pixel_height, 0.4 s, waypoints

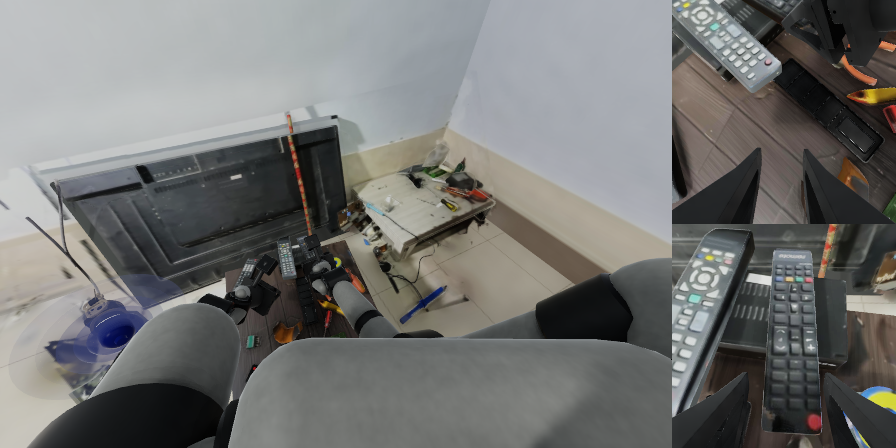R -74 686 484, -33 64 69, 90 -1 44, 53. L -180 638 346, 33 77 55, 86 -1 -50, 30. Base. Camera 755, 1 71 70, 100 -1 0

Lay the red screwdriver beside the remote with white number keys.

R323256092494494497501 L274292116500500500500 B500500501
